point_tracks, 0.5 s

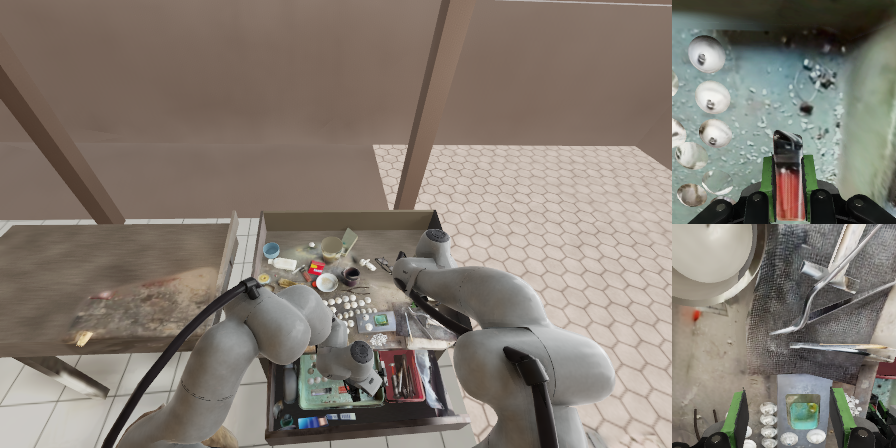R 283 274 1097, -3 71 71, 15 70 -70, 62. L 61 625 1123, -4 71 71, 12 71 -70, 21. Camera 1099, 3 -70 -71
0: (419.3, 279.0, 1.012)
1: (408.3, 288.1, 1.126)
2: (415.5, 307.3, 1.069)
10: (354.7, 377.1, 1.038)
11: (352.9, 393.7, 1.109)
12: (351.2, 381.9, 1.138)

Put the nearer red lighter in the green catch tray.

0: (419.3, 279.0, 1.012)
1: (408.3, 288.1, 1.126)
2: (415.5, 307.4, 1.069)
10: (354.6, 377.7, 1.042)
11: (352.4, 391.1, 1.120)
12: (351.6, 385.3, 1.134)
